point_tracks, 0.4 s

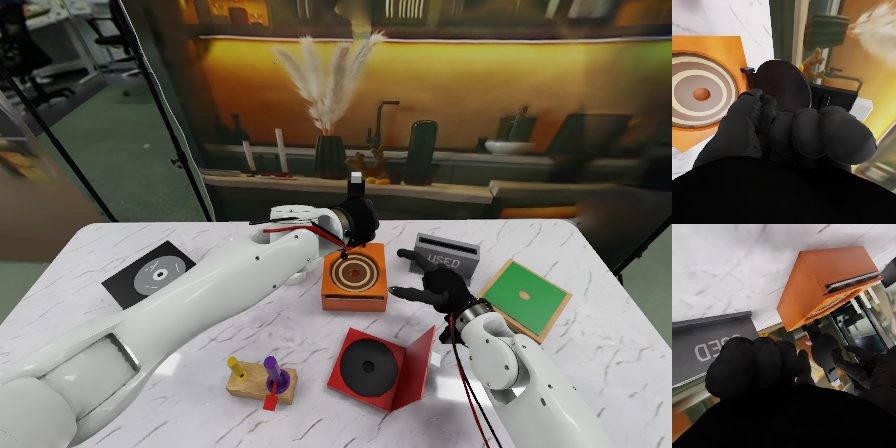R 153 139 703, -91 3 41, -31 61 -73, 93, tips -48 -89 191, -42 -211 198, 10 -130 121, 20 -128 110, 29 -125 98. L 32 23 721, -25 30 92, 75 -53 38, 7, tips -32 150 178, -32 175 180, -16 137 116, -2 136 108, 9 134 100. Camera 702, -2 -71 -71
0: (459.8, 288.0, 0.654)
1: (406.6, 267.5, 0.744)
2: (399.2, 305.2, 0.662)
3: (-0.048, -0.089, 0.191)
4: (-0.042, -0.211, 0.198)
5: (0.010, -0.130, 0.121)
6: (0.020, -0.128, 0.110)
7: (0.029, -0.125, 0.098)
10: (367.6, 217.2, 0.610)
11: (353.9, 230.7, 0.726)
12: (345.5, 237.0, 0.716)
13: (-0.032, 0.150, 0.178)
14: (-0.032, 0.175, 0.180)
15: (-0.016, 0.137, 0.116)
16: (-0.002, 0.136, 0.108)
17: (0.009, 0.134, 0.100)

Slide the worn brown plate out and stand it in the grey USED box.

10: (359.7, 230.8, 0.643)
11: (352.5, 244.2, 0.758)
12: (346.0, 248.5, 0.752)
13: (-0.023, 0.156, 0.174)
14: (-0.029, 0.170, 0.178)
